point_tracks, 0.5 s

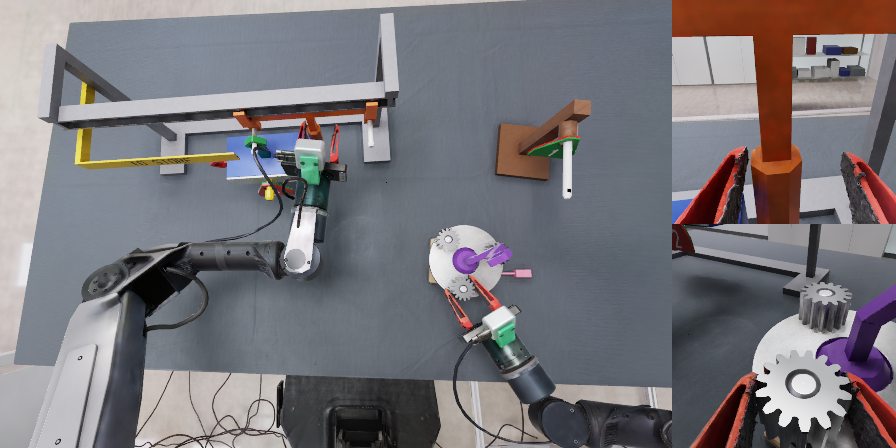R 233 122 583, -46 -79 41, 86 -50 -1, 42. L -27 -163 555, 12 -97 20, 99 11 -6, 51. Camera 717, -7 -15 -99
0: (505.8, 351.9, 0.534)
1: (447.4, 298.3, 0.583)
2: (476.4, 281.5, 0.582)
10: (311.3, 196.5, 0.531)
11: (340.3, 133.4, 0.553)
12: (300.7, 129.6, 0.557)

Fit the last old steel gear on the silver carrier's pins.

0: (505.4, 351.7, 0.534)
1: (441.8, 301.2, 0.584)
2: (481.4, 278.3, 0.583)
10: (311.4, 196.5, 0.531)
11: (340.4, 133.4, 0.553)
12: (300.8, 129.7, 0.557)
